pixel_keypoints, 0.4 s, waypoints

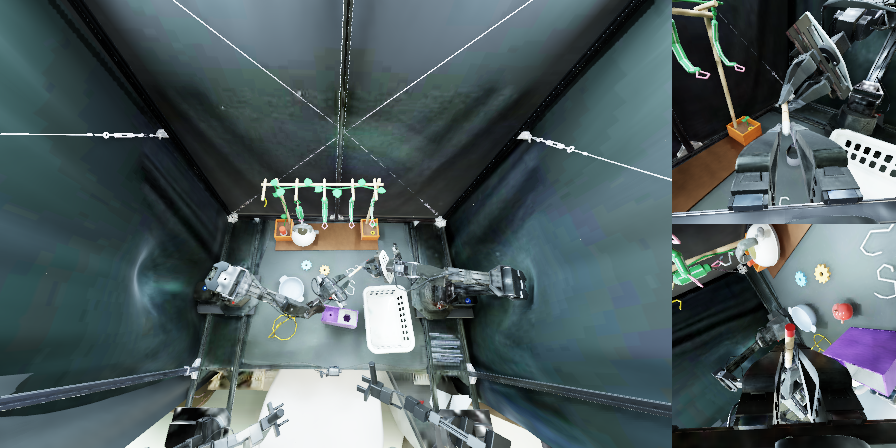R 112 175 1012, -80 2 60, 38 79 48, 8. L 56 212 995, 77 -56 30, 63 69 -35, 8. Camera 1254, 2 -44 -90

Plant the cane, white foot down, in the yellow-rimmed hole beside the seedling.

R554567501527561504528566499 L491606500517583497510571503
